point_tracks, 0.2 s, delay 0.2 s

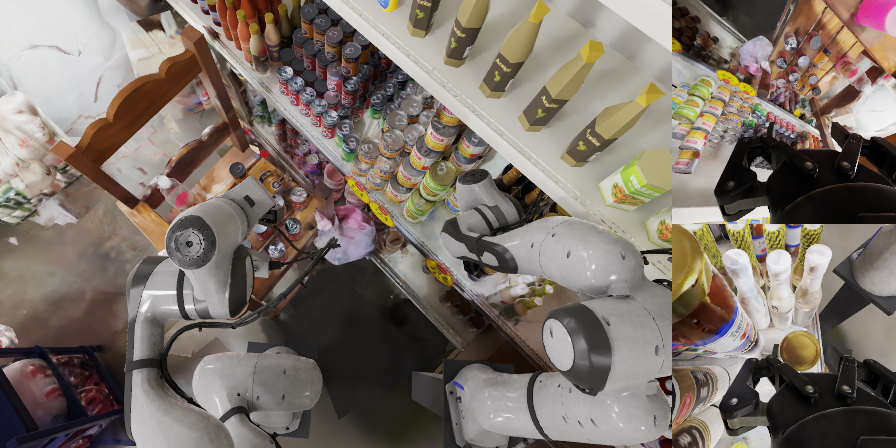R 431 122 1143, 34 68 65, -76 60 -24, 79. L -179 -41 861, 3 -20 98, -99 -12 1, 89. Camera 1335, 0 -30 -95
0: (482.7, 239.3, 1.065)
1: (498.4, 256.1, 1.155)
2: (475.3, 277.9, 1.131)
10: (237.4, 214.8, 0.744)
11: (227.7, 202.3, 0.862)
12: (277.8, 208.1, 0.861)

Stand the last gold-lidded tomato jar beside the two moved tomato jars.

0: (481.8, 240.7, 1.074)
1: (497.9, 255.9, 1.164)
2: (474.7, 277.9, 1.144)
